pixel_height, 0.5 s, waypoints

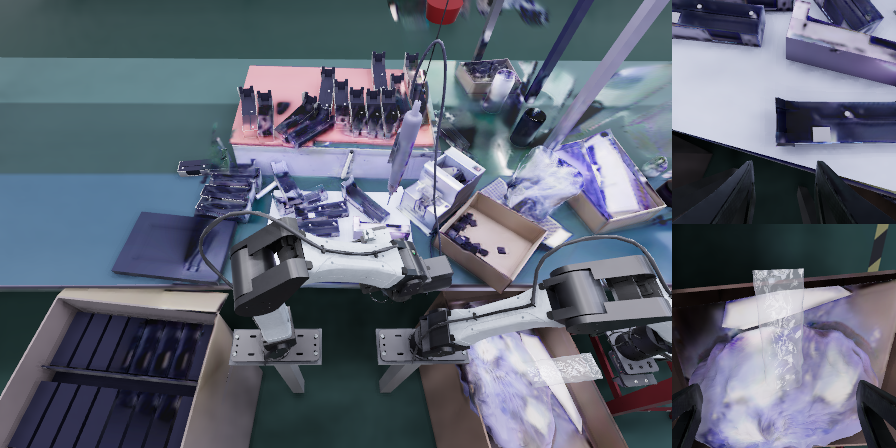R 646 833 178, 12 99 1, 9 0 -100, 97. L 93 735 357, -17 79 59, 97 1 26, 39. Camera 843, 1 84 54, 100 -1 0

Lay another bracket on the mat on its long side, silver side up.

R607356010500500500501 L371265108514500502501
